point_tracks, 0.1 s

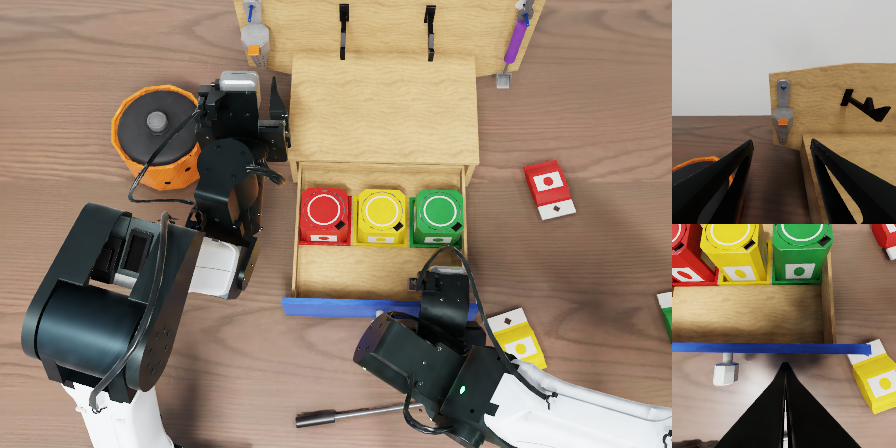R 114 128 872, 0 -23 97, 100 3 1, 0. L -108 -169 878, 2 -90 44, 100 1 -4, 61. Camera 915, -2 -35 -94
0: (442.9, 369.7, 0.756)
1: (420.4, 327.9, 0.872)
2: (436.7, 328.3, 0.873)
10: (240.3, 171.1, 0.825)
11: (281.0, 87.3, 0.877)
12: (216.1, 87.2, 0.880)

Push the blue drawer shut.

0: (442.3, 350.1, 0.762)
1: (422.3, 308.5, 0.878)
2: (438.9, 309.1, 0.878)
10: (240.3, 171.1, 0.825)
11: (281.6, 87.4, 0.877)
12: (215.7, 87.2, 0.880)
